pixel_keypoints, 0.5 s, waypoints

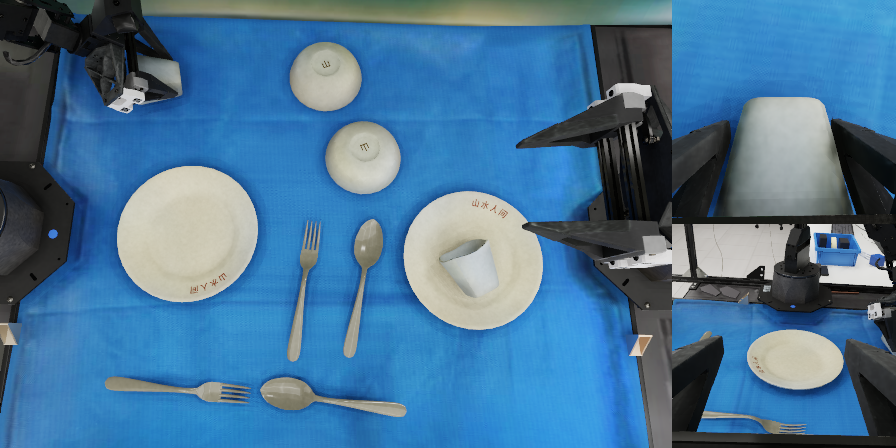R 175 -35 389, -100 1 -3, -2 -98 20, 67. L -262 -233 710, 57 7 82, 20 95 -22, 55. Camera 678, 2 -24 -97

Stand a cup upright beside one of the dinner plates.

R841436499710514499699367499 L256235501335306504331256499
